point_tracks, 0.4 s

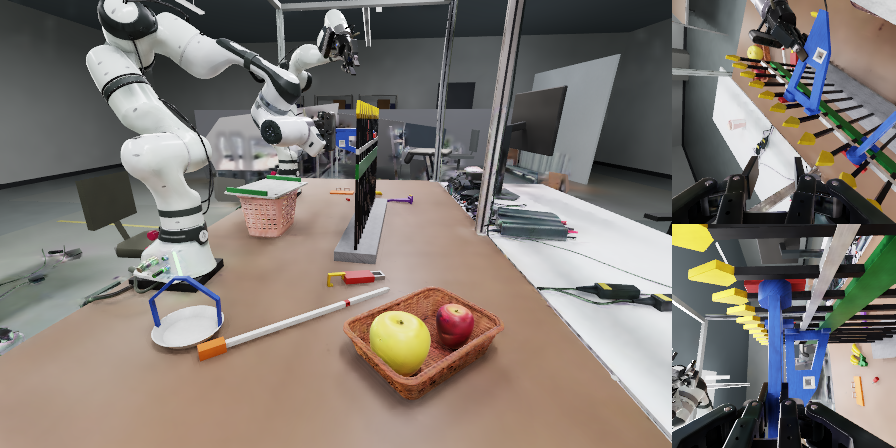R -12 -352 1173, 49 -28 83, 1 95 31, 13. L 77 -642 1290, 28 88 -39, -28 46 84, 39. Camera 454, 0 -95 -32
0: (315.3, 131.1, 1.074)
1: (332.7, 125.5, 1.168)
2: (332.7, 134.7, 1.178)
10: (346.2, 49.3, 1.337)
11: (352.2, 74.6, 1.315)
12: (357.0, 61.9, 1.265)

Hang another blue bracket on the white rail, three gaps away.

0: (318.7, 131.1, 1.073)
1: (335.7, 127.4, 1.169)
2: (335.7, 133.0, 1.175)
10: (346.2, 49.3, 1.337)
11: (352.2, 74.7, 1.315)
12: (357.0, 62.0, 1.265)
